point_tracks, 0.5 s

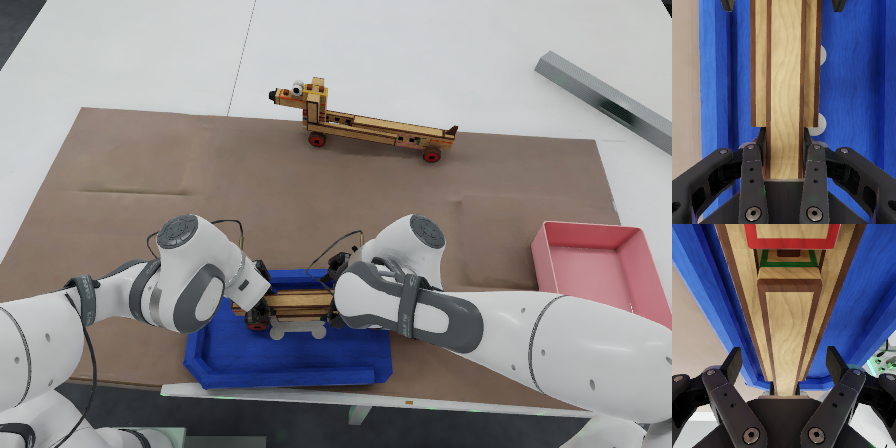R -27 166 929, -50 45 74, 2 86 -51, 86. L -144 177 941, 30 49 82, 3 86 -52, 37. Camera 975, 2 -51 -86
0: (352.5, 280.8, 0.840)
1: (323.6, 277.7, 0.956)
2: (323.7, 324.0, 0.902)
10: (245.2, 284.0, 0.842)
11: (270.2, 316.6, 0.926)
12: (271.6, 292.1, 0.956)

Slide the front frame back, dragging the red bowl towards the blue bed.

0: (375.8, 272.0, 0.743)
1: (340.9, 269.6, 0.859)
2: (341.8, 321.1, 0.805)
10: (245.6, 284.0, 0.842)
11: (270.5, 320.4, 0.921)
12: (272.3, 288.3, 0.960)
